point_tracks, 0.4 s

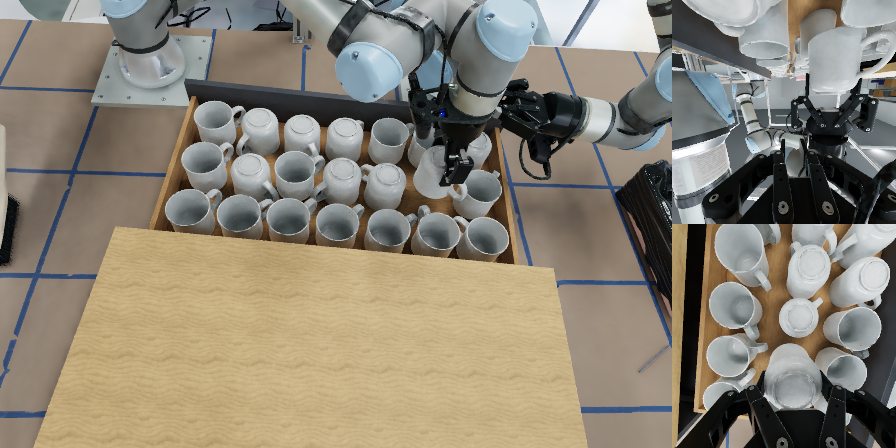R 197 -108 829, -8 49 87, -11 -87 48, 76. L 262 -218 773, -98 -15 -10, -8 84 -53, 26. Camera 795, 7 -49 -87
0: (460.5, 123.7, 0.724)
1: (445.7, 188.3, 0.806)
2: (434.5, 147.2, 0.852)
10: (546.9, 112.9, 0.785)
11: (485.1, 109.9, 0.761)
12: (482.4, 91.9, 0.785)

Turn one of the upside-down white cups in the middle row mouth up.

0: (457.6, 105.5, 0.689)
1: (447.6, 166.1, 0.779)
2: (438.6, 142.1, 0.807)
10: (545.5, 116.3, 0.784)
11: (484.0, 112.7, 0.758)
12: (481.3, 94.7, 0.783)
